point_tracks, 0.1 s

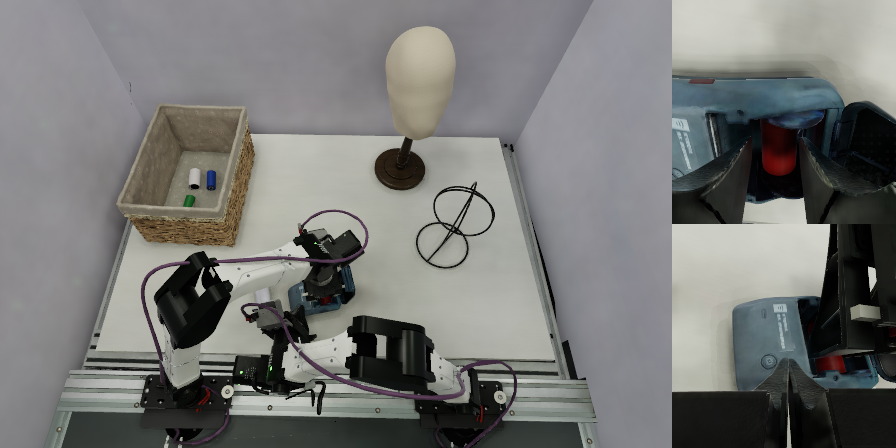R -86 202 966, 5 -74 67, 90 -26 -35, 0. L -31 172 1007, -3 24 97, 98 -19 8, 34. Camera 991, 0 -51 -86
0: (293.9, 356.9, 0.886)
1: (296.2, 309.3, 0.970)
2: (303.5, 307.8, 0.963)
10: (323.4, 289.5, 0.891)
11: (333.9, 291.0, 1.009)
12: (312.8, 295.5, 1.005)

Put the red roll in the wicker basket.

0: (296.3, 359.2, 0.899)
1: (299.0, 315.2, 0.992)
2: (306.1, 313.3, 0.985)
10: (324.3, 289.3, 0.893)
11: (334.5, 291.0, 1.012)
12: (313.7, 295.4, 1.008)
